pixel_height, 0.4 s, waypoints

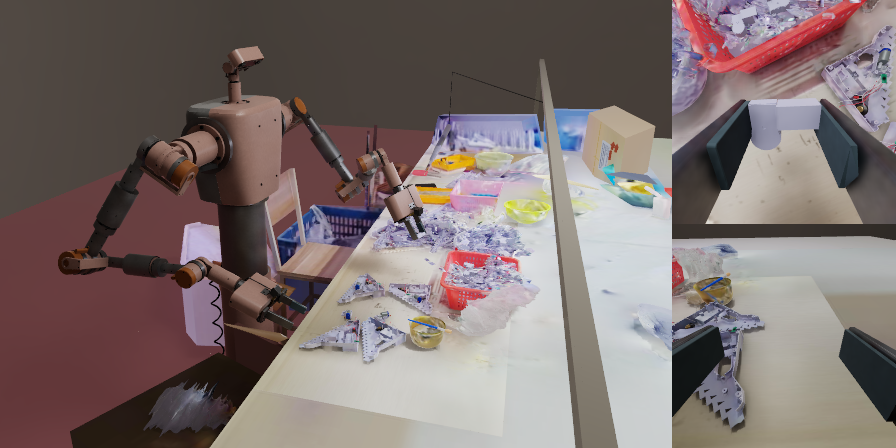R -107 763 1388, 88 35 -32, -35 1 -94, 78. L 279 727 1897, 43 87 -26, -66 10 -75, 41. Camera 895, 0 34 94, 100 0 0

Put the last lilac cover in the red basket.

R295317131500500500500 L464250131501501500489
